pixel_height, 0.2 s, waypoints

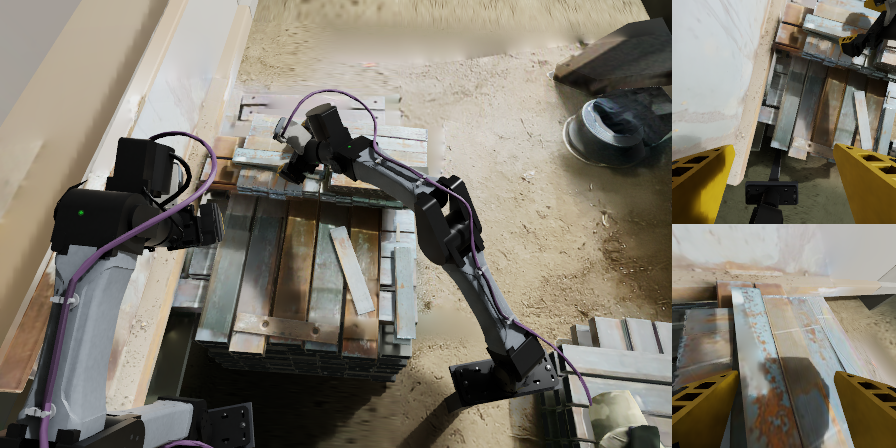R -109 785 665, -66 57 50, 41 -29 87, 93. L -258 595 335, -9 89 45, 98 1 18, 93. Camera 889, 0 86 50, 100 0 0

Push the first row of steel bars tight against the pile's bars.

R291159102500495497500 L179230294
